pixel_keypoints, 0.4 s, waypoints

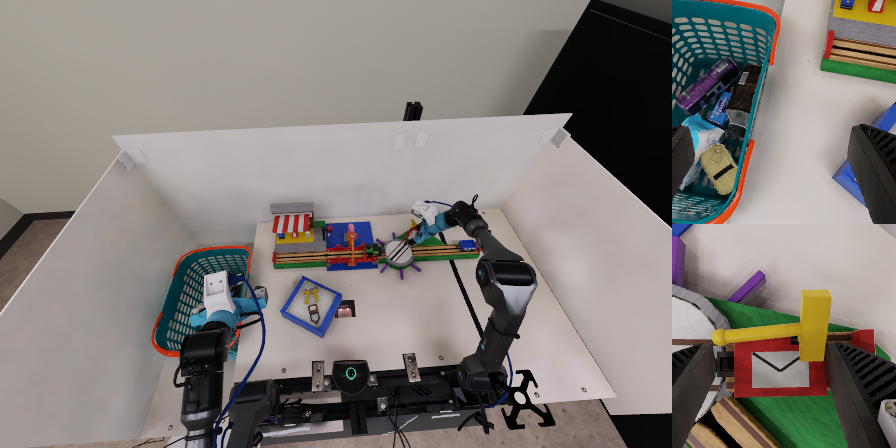R 297 37 979, -36 28 89, 67 -59 46, 64. L -260 191 669, -15 -10 98, 97 -19 13, 90. Camera 866, -1 -62 -79

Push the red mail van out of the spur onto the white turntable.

R590514475564534480574517476 L390639499425601500379616498
